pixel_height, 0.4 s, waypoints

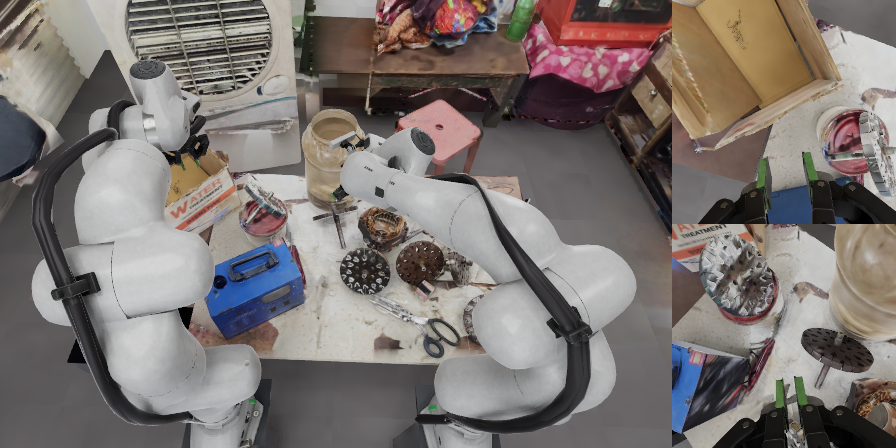R 23 874 679, -50 84 24, 64 17 75, 12. L -382 835 747, -7 98 16, 92 0 39, 34. Camera 1170, 2 83 55, 100 -2 0

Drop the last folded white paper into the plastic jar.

R339137378495533486488 L190163335500500500501
